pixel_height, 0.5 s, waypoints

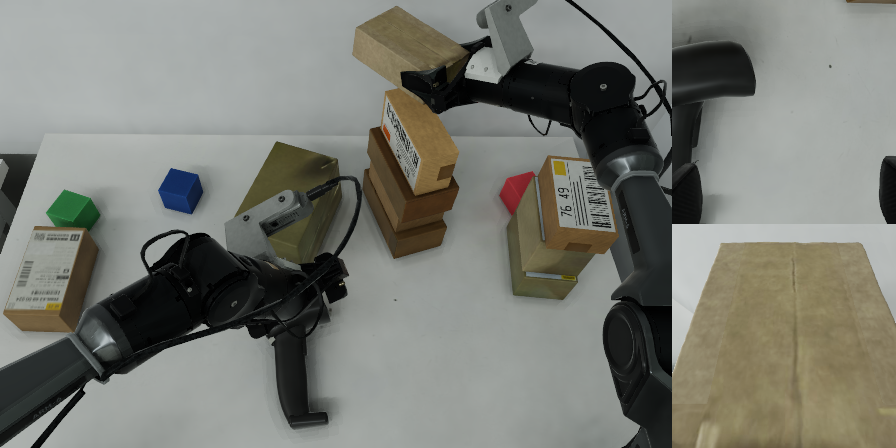R 132 476 557, -68 38 63, 70 8 71, 74. L -16 606 290, 37 87 33, 86 -45 25, 78. Camera 779, 2 83 55, 100 -3 0

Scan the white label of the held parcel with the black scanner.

R398043356450512547459 L291364096516512558500
